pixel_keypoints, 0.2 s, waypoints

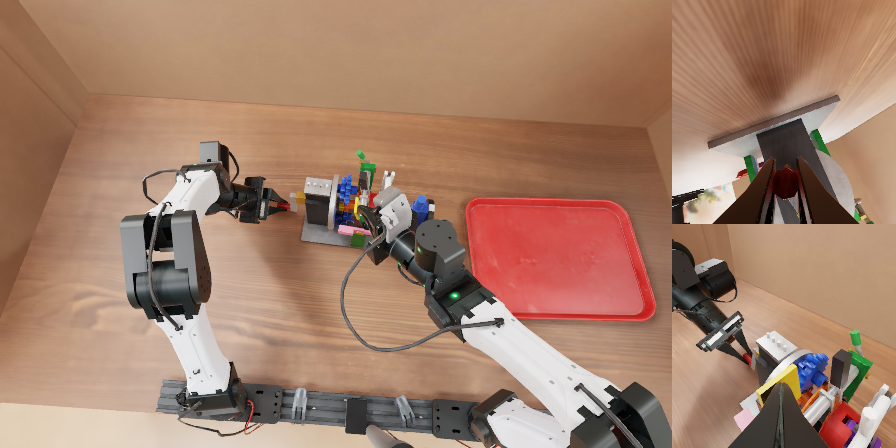R 51 -24 710, -61 -58 54, 78 -58 25, 0. L -127 -43 899, 71 13 69, 12 -99 5, 15. Camera 868, 2 -40 -92

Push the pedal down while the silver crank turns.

R568539513518484512526476513 L401460500447464500446482500
